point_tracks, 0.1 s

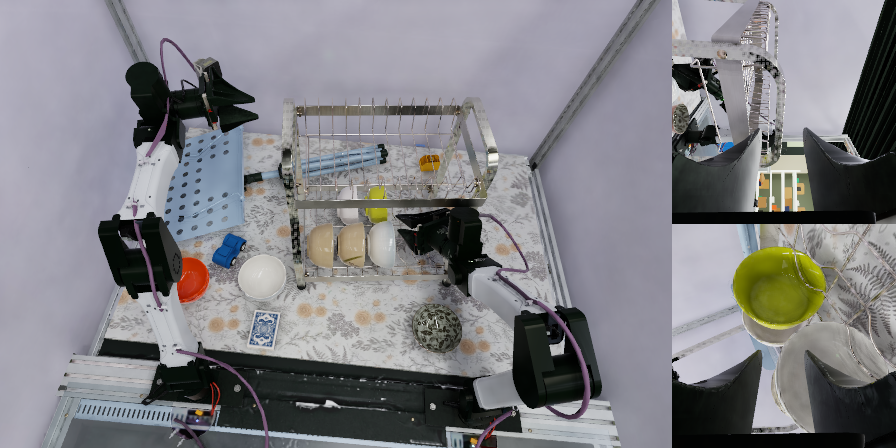R 167 -1 961, -38 -44 82, 13 85 52, 41. L -170 -232 773, 98 -17 10, -2 -57 -82, 37. Camera 954, 2 -52 -85
0: (431.9, 247.3, 0.863)
1: (403.3, 212.9, 0.946)
2: (404.4, 233.9, 0.977)
10: (188.5, 115.7, 0.761)
11: (247.2, 94.7, 0.749)
12: (252.9, 118.4, 0.796)

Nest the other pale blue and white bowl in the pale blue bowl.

0: (431.2, 246.7, 0.865)
1: (402.1, 212.9, 0.947)
2: (403.5, 234.1, 0.979)
10: (192.5, 115.8, 0.754)
11: (251.9, 96.6, 0.739)
12: (257.4, 119.6, 0.788)
